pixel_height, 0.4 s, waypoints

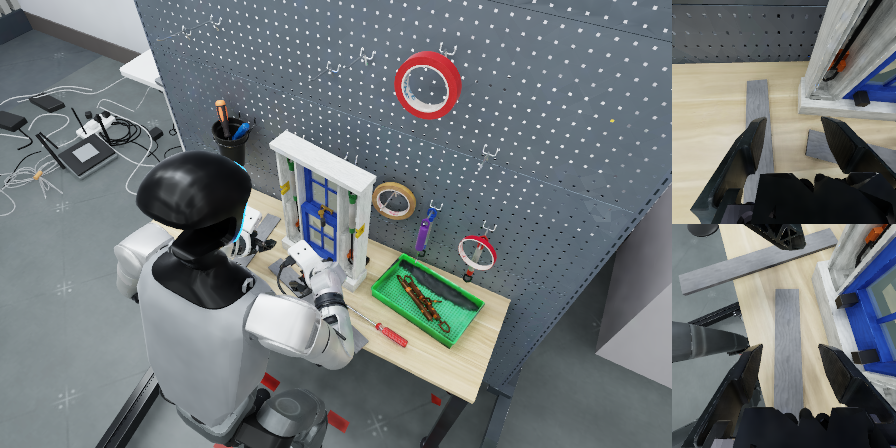R -82 947 607, -44 77 47, 73 0 68, 62. L -188 933 722, 43 62 66, 85 -3 -53, 61. Camera 1014, 0 77 64, 100 0 0

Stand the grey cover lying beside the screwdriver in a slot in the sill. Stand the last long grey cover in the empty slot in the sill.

R303277067500500500501 L253234072489491509501
